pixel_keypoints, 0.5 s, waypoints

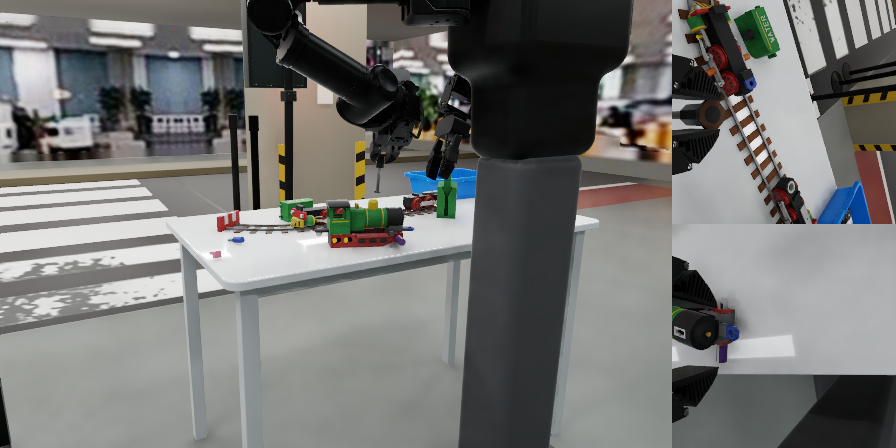R 269 -125 1304, -30 95 -9, 38 3 -92, 49. L 116 -177 1264, -13 30 94, 99 8 11, 24. Camera 344, 0 -97 -23

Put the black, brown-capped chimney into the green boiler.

R614366500593430503610428497 L570376469561408472554408473
